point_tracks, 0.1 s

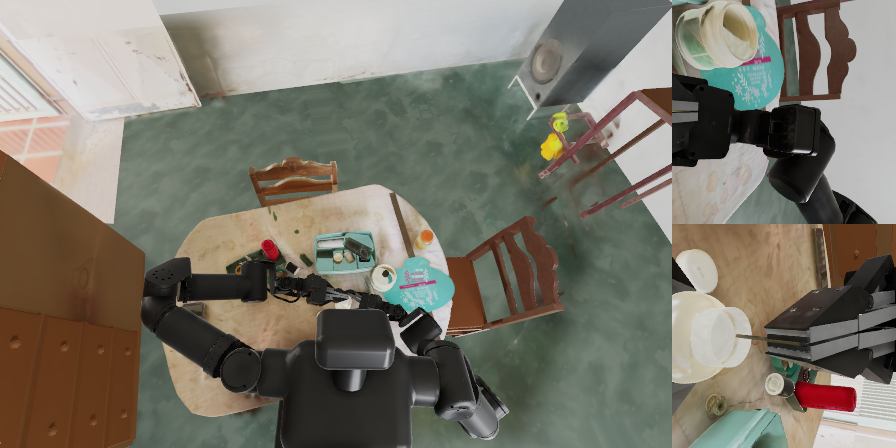R 21 285 1149, -92 -9 39, 26 -88 40, 55. L 26 244 1058, 91 25 32, -10 90 -42, 1. Camera 1204, 2 -41 -91
0: (373.7, 308.7, 1.102)
1: (339.3, 312.7, 1.133)
2: (344.4, 292.4, 1.164)
10: (310.1, 290.3, 1.020)
11: (343.5, 300.1, 1.054)
12: (344.0, 293.7, 1.063)

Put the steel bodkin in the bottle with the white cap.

0: (373.7, 308.8, 1.102)
1: (340.7, 307.1, 1.142)
2: (343.1, 297.8, 1.155)
10: (310.1, 290.5, 1.023)
11: (343.4, 300.1, 1.057)
12: (344.0, 294.1, 1.065)
